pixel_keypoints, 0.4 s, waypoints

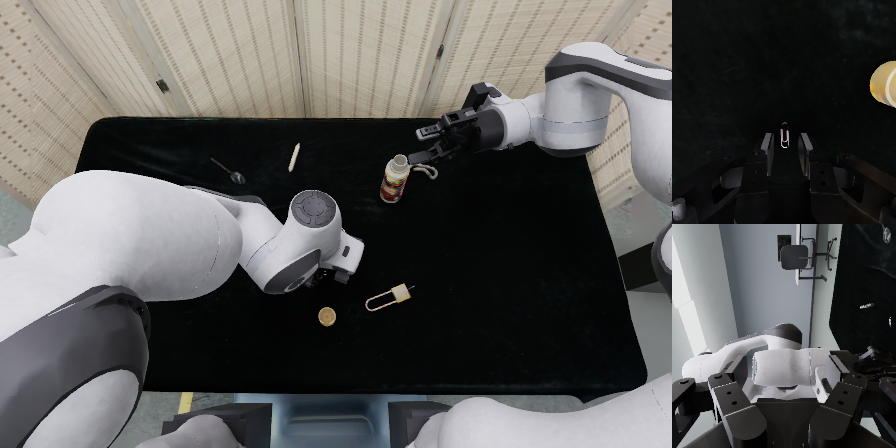R 157 -146 686, -96 26 -11, 0 40 92, 70. L -38 106 853, -1 40 92, -35 86 -37, 24. Camera 852, -1 -40 -92

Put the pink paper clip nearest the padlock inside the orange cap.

R639364500587362496577407504 L483543511482582508490553510
